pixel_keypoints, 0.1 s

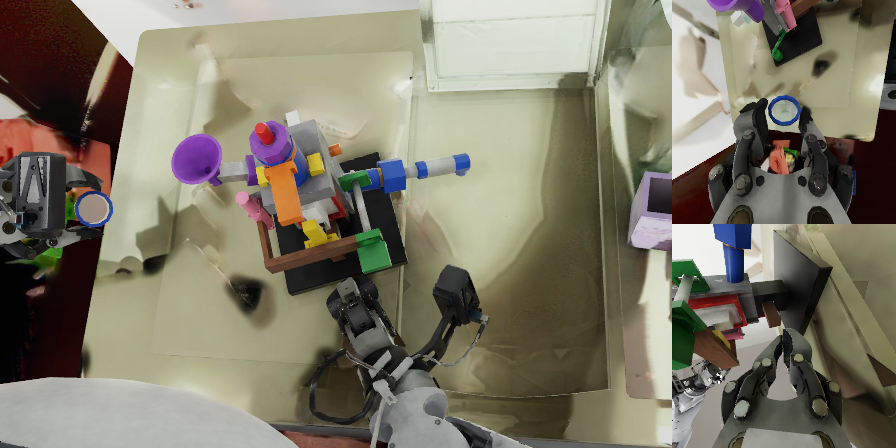R 12 71 839, -33 -67 67, 35 57 74, 0. L -257 -16 764, 72 -1 70, 0 100 2, 39. Camera 847, -23 -33 -92

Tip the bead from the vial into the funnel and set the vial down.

R550716500 L161512523281519511280491513
